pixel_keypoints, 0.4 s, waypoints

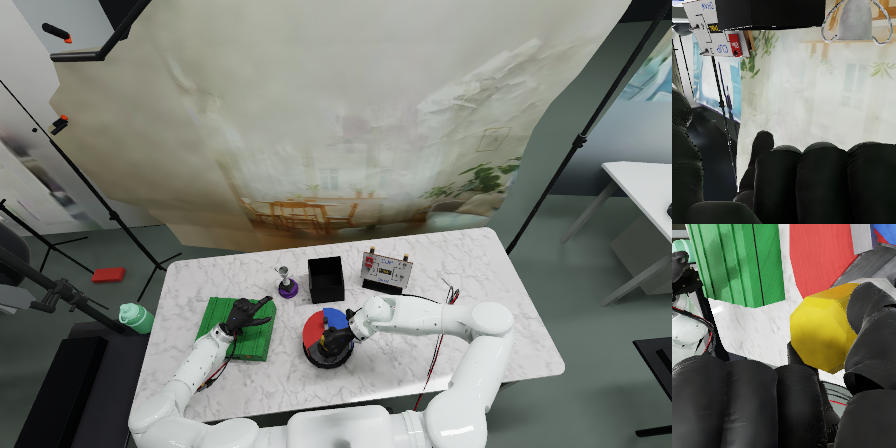R -35 402 1107, -29 36 89, 81 -41 43, 42, tips -3 -109 204, -2 -166 202, -9 -122 125, 3 -126 100, 12 -120 79. L -246 304 1160, 91 2 42, 3 -100 -2, 62, tips -41 102 222, -32 175 205, -22 124 120, -8 125 110, 5 126 101. Camera 1296, -3 -62 -78

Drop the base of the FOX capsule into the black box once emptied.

R514650467485650451495642458 L406643488438609463444649459t500500500i501499500
